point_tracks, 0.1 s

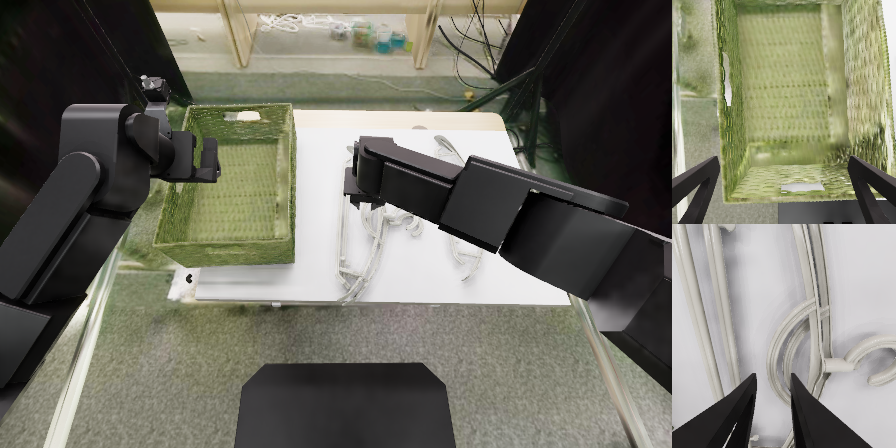R 67 -42 674, -1 48 88, 100 7 -3, 26. L -250 -90 500, -1 7 100, 100 0 1, 99. Base. Camera 620, 0 -50 -87
0: (371.4, 171.5, 0.569)
1: (355.4, 204.6, 0.674)
2: (375.8, 206.0, 0.673)
10: (140.2, 147.0, 0.380)
11: (222.4, 170.2, 0.500)
12: (150.7, 170.4, 0.499)
base: (0.000, 0.000, 0.000)

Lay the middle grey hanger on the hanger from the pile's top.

0: (368.9, 174.2, 0.578)
1: (353.7, 206.1, 0.684)
2: (374.0, 207.3, 0.683)
10: (140.1, 147.1, 0.380)
11: (222.3, 170.1, 0.500)
12: (150.8, 170.4, 0.499)
